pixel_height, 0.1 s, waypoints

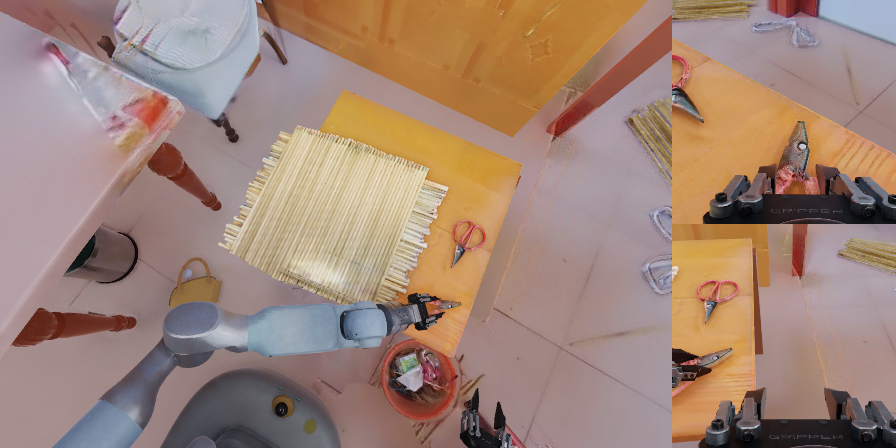R 331 804 -179, 41 62 67, 85 0 -52, 50. L 286 941 24, 76 63 15, 20 -1 -98, 34. Camera 958, 0 96 27, 100 0 0

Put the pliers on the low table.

R488399154500500500499 L440305010501500500524
